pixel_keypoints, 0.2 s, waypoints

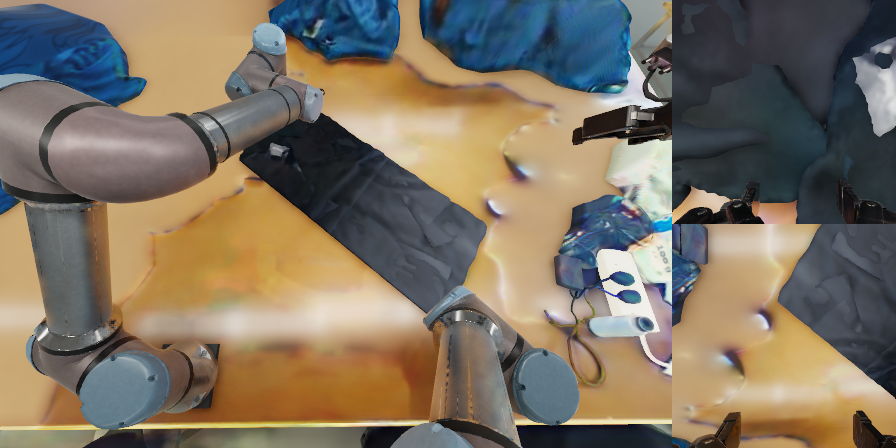R 428 -140 441, -2 -7 100, -100 -2 -2, 88. L -203 -350 927, -16 25 95, -68 67 -29, 65. Camera 759, 0 -39 -92

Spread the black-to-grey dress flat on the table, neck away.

L441313491433365490454341493
